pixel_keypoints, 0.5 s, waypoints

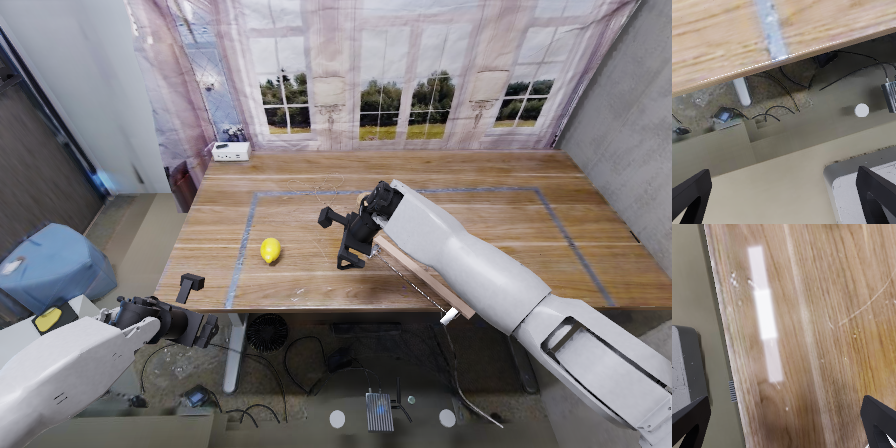R 21 69 835, -42 55 72, 19 -72 66, 89. L -317 233 759, 12 33 94, 96 21 -19, 89. Base. Camera 814, 0 -68 -73

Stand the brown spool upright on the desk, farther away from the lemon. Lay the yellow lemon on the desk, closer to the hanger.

R531502500504567500512517500 L331648500 B523490500
